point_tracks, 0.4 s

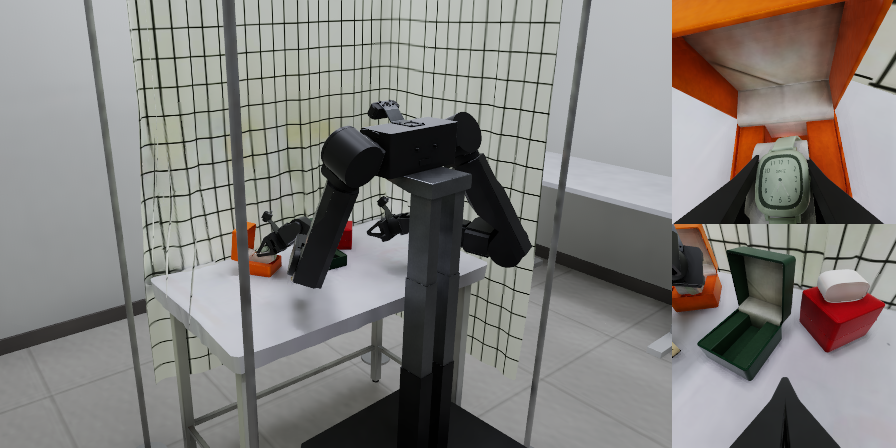R 116 29 2014, -79 22 57, 50 -29 82, 0. L -249 96 1983, -78 52 35, 32 -15 94, 33. Camera 834, 0 -94 -34
0: (400.2, 224.7, 1.946)
1: (368.7, 233.4, 2.006)
2: (371.3, 231.6, 2.022)
10: (288.7, 234.2, 1.941)
11: (265.3, 251.1, 2.008)
12: (258.3, 254.2, 1.958)

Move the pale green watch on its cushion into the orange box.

0: (400.1, 224.7, 1.946)
1: (368.7, 233.4, 2.005)
2: (371.3, 231.6, 2.022)
10: (288.3, 236.4, 1.943)
11: (264.5, 253.0, 2.009)
12: (258.0, 255.9, 1.963)
